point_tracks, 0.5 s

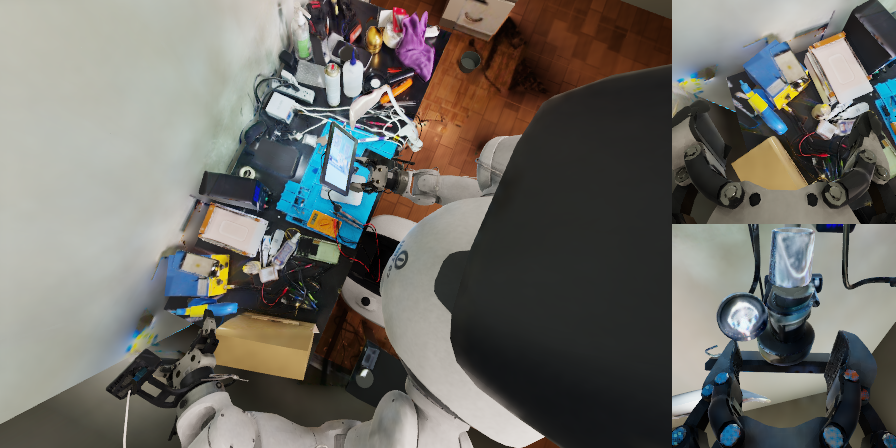R 46 -163 733, -98 -19 -3, -19 98 -11, 85. L -336 242 521, -61 -48 64, 67 -73 9, 120. Camera 895, 0 -11 -99
0: (387.6, 179.8, 0.738)
1: (353.5, 156.5, 0.739)
2: (347.4, 188.3, 0.728)
10: (198.0, 380.9, 0.444)
11: (208.4, 308.2, 0.527)
12: (162.6, 356.9, 0.515)

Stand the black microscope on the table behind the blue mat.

0: (381.9, 179.0, 0.737)
1: (347.8, 155.5, 0.739)
2: (341.6, 187.5, 0.728)
